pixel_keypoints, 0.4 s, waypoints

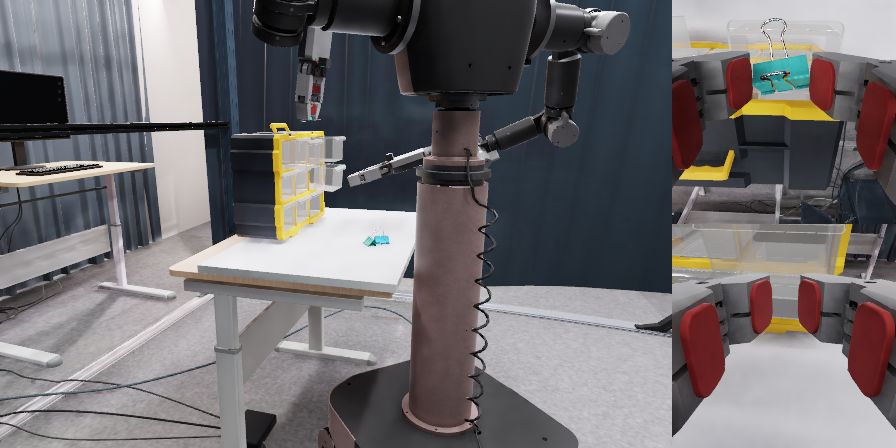R 52 -149 1553, -93 30 23, 18 -20 96, 25. L -81 -304 1283, -13 95 30, -32 24 -91, 40. Camera 355, 0 -97 -23

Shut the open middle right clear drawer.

R548419500514437497516434503 L474278501466343503472343497
